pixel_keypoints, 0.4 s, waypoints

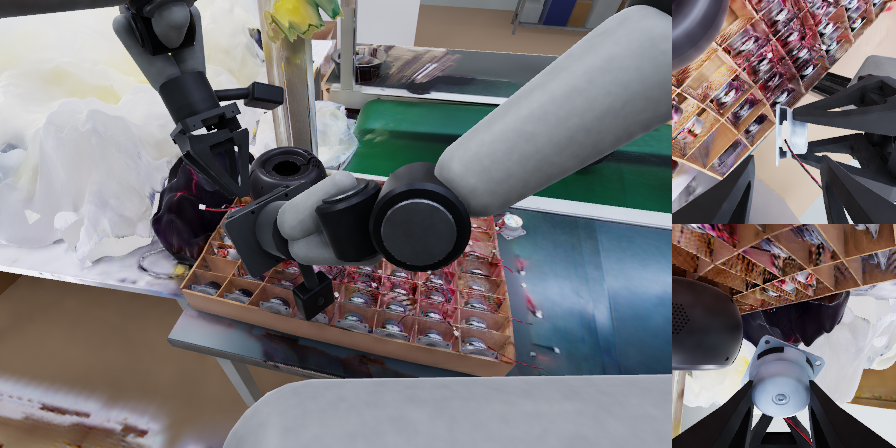R -105 -1 424, -53 -6 84, -76 47 -44, 33. L -128 -46 424, 37 87 32, 54 8 -84, 41. Base. Camera 459, -1 -70 -72

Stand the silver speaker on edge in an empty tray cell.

R458510500432487494404510505 L369350533421484520406482527 B500500500
